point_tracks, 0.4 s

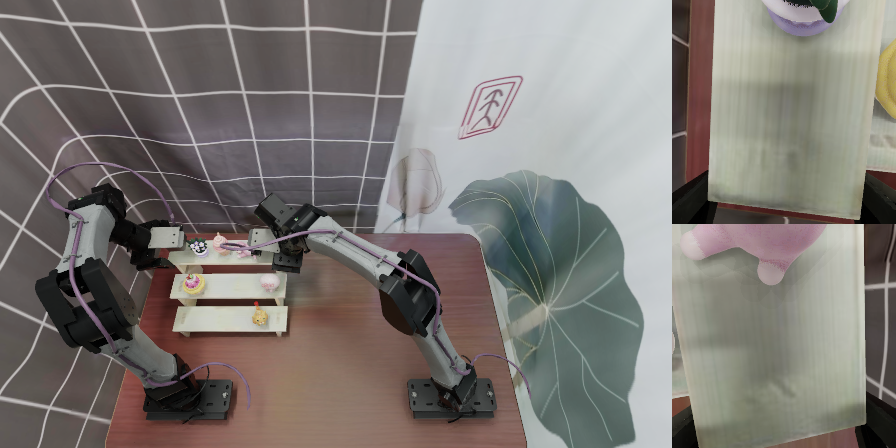R -131 75 945, -28 30 91, 7 -94 33, 66. L -421 74 942, 37 39 85, 8 89 -44, 67. Camera 994, -1 -53 -85
0: (292.8, 241.2, 0.836)
1: (282.9, 269.7, 0.931)
2: (286.8, 237.1, 0.959)
10: (132.2, 236.2, 0.840)
11: (169.4, 269.1, 0.922)
12: (173.3, 237.6, 0.961)

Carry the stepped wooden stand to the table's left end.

0: (292.9, 241.2, 0.836)
1: (283.7, 262.9, 0.937)
2: (286.1, 243.5, 0.954)
10: (132.2, 236.2, 0.840)
11: (170.2, 262.6, 0.930)
12: (172.5, 243.7, 0.953)
